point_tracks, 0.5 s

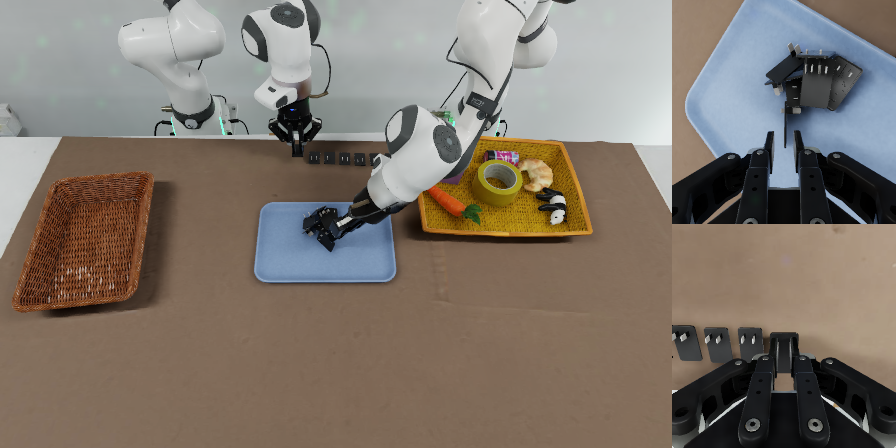R -100 -196 1141, 0 64 77, -100 0 0, 15. L 1 24 990, -55 48 68, 66 -25 71, 21. Camera 868, 2 -58 -81
0: (294.0, 109.0, 1.048)
1: (304.1, 148.0, 1.141)
2: (290.7, 148.1, 1.141)
10: (368.7, 207.9, 0.908)
11: (342.4, 232.3, 1.004)
12: (330.3, 237.3, 0.975)

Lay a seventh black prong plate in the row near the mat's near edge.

0: (295.4, 115.3, 1.066)
1: (302.5, 153.1, 1.159)
2: (294.9, 153.1, 1.159)
10: (363.6, 212.9, 0.921)
11: (338.1, 236.5, 1.017)
12: (326.2, 241.5, 0.989)
